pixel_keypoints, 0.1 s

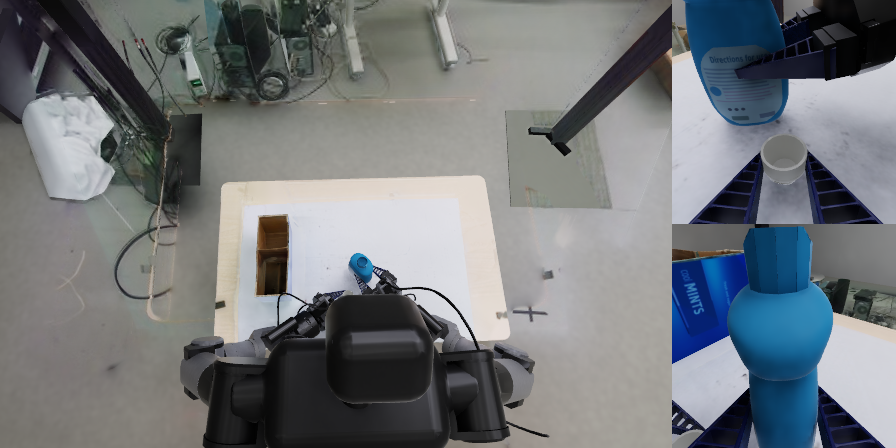R 84 152 1323, -66 -62 41, 74 -64 22, 49. L 38 243 1349, 75 -44 49, 60 76 -25, 37. Camera 1389, 1 -31 -95

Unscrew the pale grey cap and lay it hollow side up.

R551607501522573505528564498 L484638502514612505510605498
